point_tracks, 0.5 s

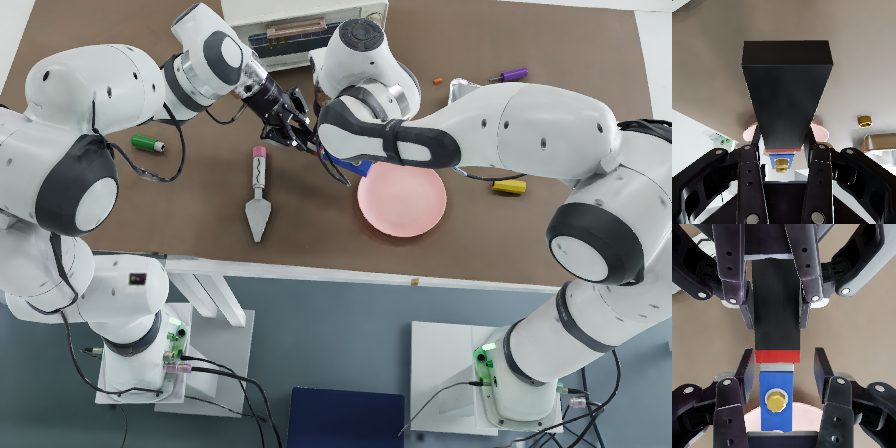R -31 -182 1142, -21 31 93, 43 -82 37, 49. L -66 -182 1169, 59 55 60, 42 -84 36, 39. Camera 1111, 2 -38 -92
0: (332.9, 107.9, 1.031)
1: (314.0, 149.8, 1.129)
2: (328.6, 124.9, 1.155)
10: (268.1, 101.0, 1.097)
11: (311.0, 128.4, 1.179)
12: (299.0, 150.0, 1.158)

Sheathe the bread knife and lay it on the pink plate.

0: (378.3, 98.6, 0.994)
1: (355.7, 143.4, 1.093)
2: (369.5, 117.6, 1.119)
10: (307.5, 123.2, 1.087)
11: (343.7, 156.9, 1.163)
12: (339.7, 164.4, 1.156)
